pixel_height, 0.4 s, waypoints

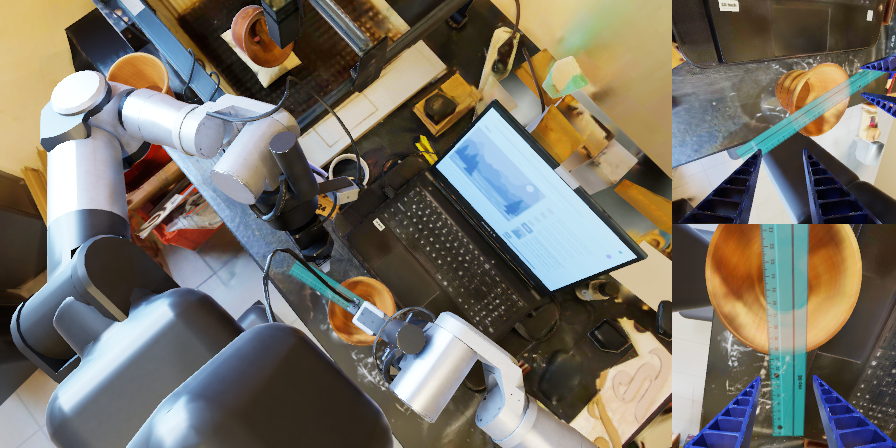R 122 849 -66, -8 99 6, 55 0 83, 53. L -28 791 73, 29 87 -39, 53 -49 -70, 43. Camera 981, 0 99 17, 100 0 0

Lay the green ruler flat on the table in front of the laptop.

R402337142500499500502 L320259190500501500501
